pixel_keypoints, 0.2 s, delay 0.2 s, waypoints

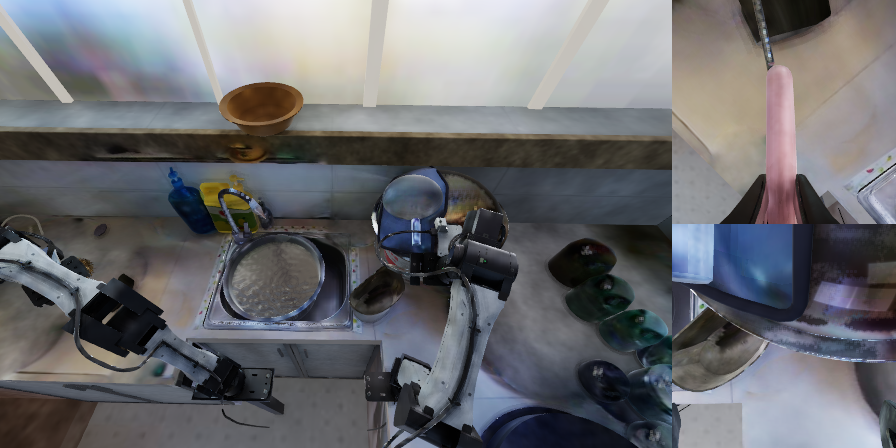R 227 107 645, -1 18 98, 100 3 1, 98. L -626 163 681, -17 48 86, 66 -59 46, 14. Camera 887, 0 -62 -79

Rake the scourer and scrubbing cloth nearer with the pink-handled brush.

R620568500 L226546578257559567249567578
